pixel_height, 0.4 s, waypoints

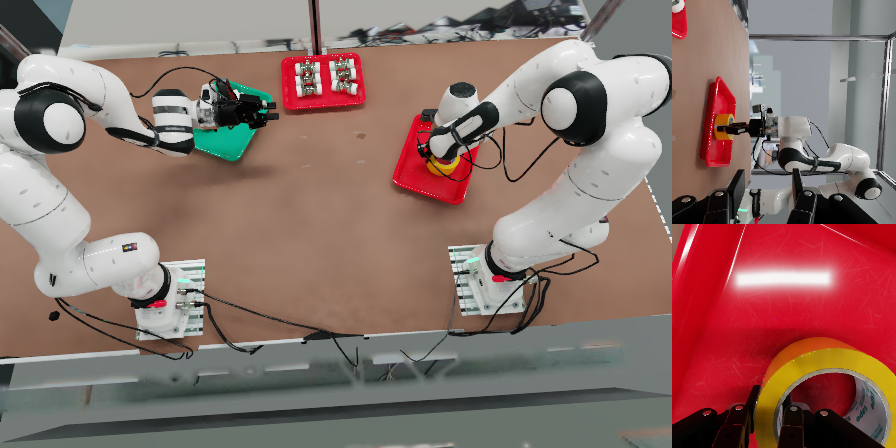R 341 1094 659, 0 100 -1, 100 0 4, 23. L -197 864 693, 100 1 6, 1 -100 0, 46. Camera 1128, -1 94 35, 100 1 0

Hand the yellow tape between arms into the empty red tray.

R427158026502497501477 L274111264500500500499
